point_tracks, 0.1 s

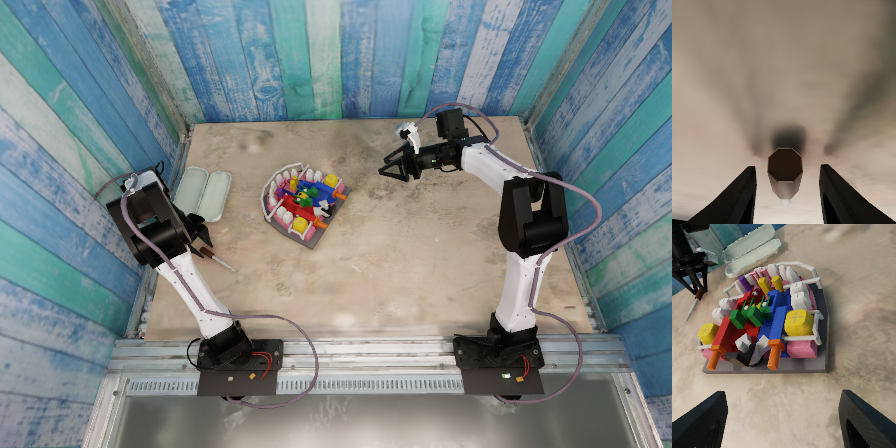R 131 -154 974, -89 11 45, 32 -56 76, 59. L -359 70 1015, 39 64 66, 53 -74 41, 35. Camera 924, -2 -50 -86
0: (431.8, 156.6, 0.920)
1: (382.6, 172.3, 0.944)
2: (389.1, 159.0, 1.005)
10: (174.7, 221.3, 0.936)
11: (211.2, 242.1, 1.026)
12: (197.6, 257.6, 1.003)

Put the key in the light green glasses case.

0: (431.9, 156.7, 0.920)
1: (382.6, 172.4, 0.944)
2: (389.2, 159.0, 1.005)
10: (174.6, 221.5, 0.936)
11: (210.1, 243.4, 1.024)
12: (198.6, 256.5, 1.005)
